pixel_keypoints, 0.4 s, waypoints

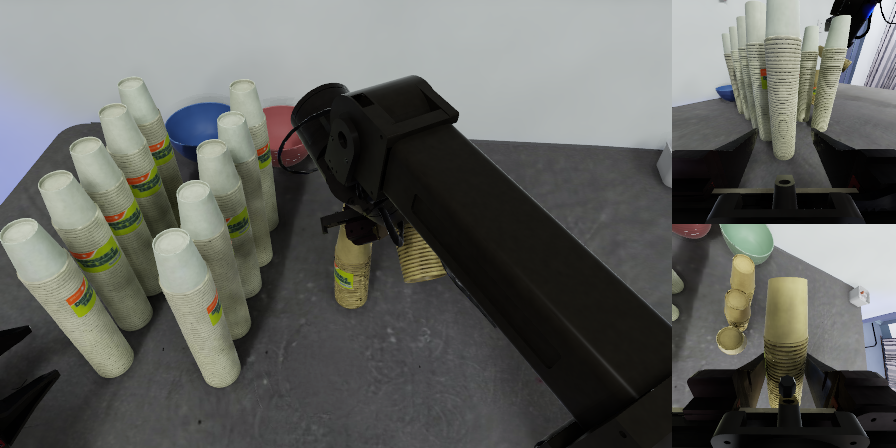R 92 -6 559, 38 18 91, 91 -25 -33, 45. L -352 154 547, 70 -44 56, 71 51 -48, 76. Camera 607, 0 -68 -73

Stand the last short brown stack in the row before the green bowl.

R496530457522507465568488452 L108801500
